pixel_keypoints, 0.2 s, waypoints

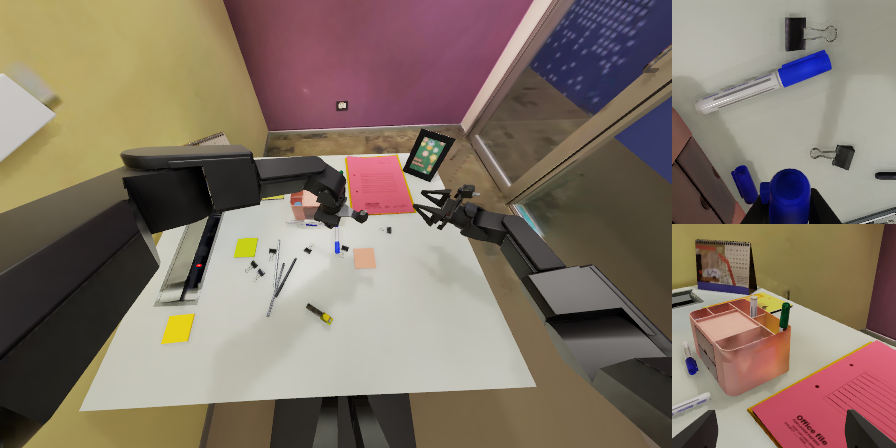R 260 -73 573, -82 -46 35, 57 -71 41, 60. L -17 -1 604, -3 53 85, -35 79 -50, 17. Base. Camera 661, 0 -50 -87

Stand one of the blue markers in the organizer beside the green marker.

R625490500578479497589451503 L488434473496481477497473466 B500500500
